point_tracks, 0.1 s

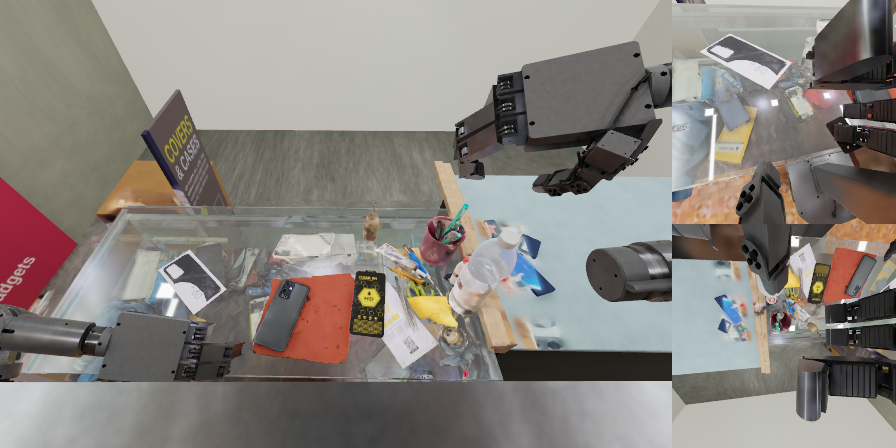R 252 -78 418, 17 46 87, 78 48 -40, 61, tips -59 -57 143, -75 -126 141, -52 -147 140, -6 -90 64. L -286 259 563, -25 46 85, 91 -19 37, 96, tips -61 61 142, -77 162 130, -61 198 127, -11 105 32. Base. Head 0 50. Camera 632, 0 -64 -77
0: (551.6, 100.2, 0.313)
1: (483.8, 158.8, 0.434)
2: (541.7, 181.7, 0.401)
3: (-0.059, -0.057, 0.143)
4: (-0.075, -0.126, 0.141)
5: (-0.052, -0.147, 0.140)
6: (-0.006, -0.090, 0.064)
10: (174.3, 352.7, 0.461)
11: (219.9, 347.3, 0.585)
12: (154.3, 369.0, 0.542)
13: (-0.061, 0.061, 0.142)
14: (-0.077, 0.162, 0.130)
15: (-0.061, 0.198, 0.127)
16: (-0.011, 0.105, 0.032)
base: (0.000, 0.000, 0.000)
head: (0.001, 0.870)

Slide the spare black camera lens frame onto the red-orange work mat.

0: (551.9, 100.2, 0.313)
1: (483.4, 158.5, 0.434)
2: (542.5, 182.0, 0.401)
3: (-0.059, -0.057, 0.142)
10: (175.4, 346.5, 0.464)
11: (220.9, 345.2, 0.586)
12: (154.0, 367.1, 0.541)
14: (-0.078, 0.164, 0.130)
15: (-0.061, 0.199, 0.127)
